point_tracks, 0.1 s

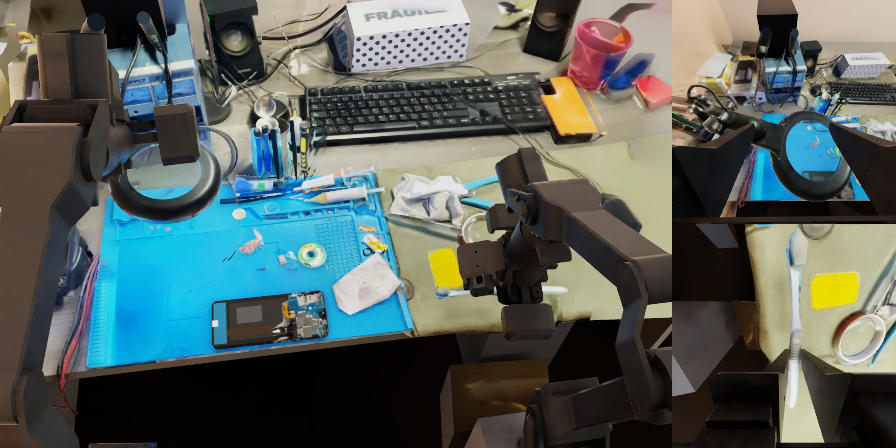R 241 93 942, 0 47 89, -3 -88 46, 11. L -245 -99 767, -10 -20 97, 99 -12 7, 86. Camera 859, 0 -60 -80
0: (529.4, 253.7, 0.836)
1: (508.8, 300.4, 0.935)
2: (505.5, 279.7, 0.949)
10: (95.8, 147.2, 0.650)
11: (168.7, 132.4, 0.771)
12: (75.0, 142.8, 0.763)

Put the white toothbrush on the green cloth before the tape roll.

0: (528.5, 255.6, 0.840)
1: (507.6, 298.4, 0.941)
2: (505.5, 285.2, 0.951)
10: (95.7, 147.2, 0.650)
11: (168.7, 132.3, 0.770)
12: (75.0, 142.7, 0.763)
